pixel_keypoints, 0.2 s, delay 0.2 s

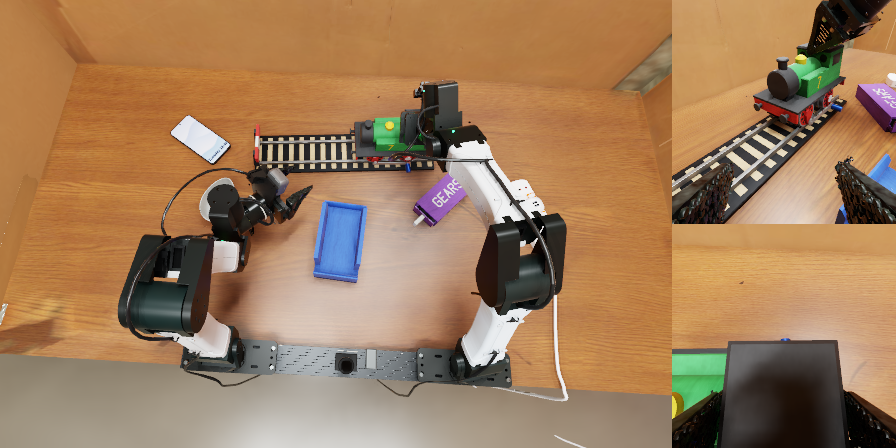R 194 -234 875, -3 -40 92, 100 -2 2, 62. L -84 -97 835, 75 -57 34, 65 72 -22, 56. Camera 901, 1 -31 -95

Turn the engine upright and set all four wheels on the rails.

R598360487570344487598343487 L418479500474455499451415501
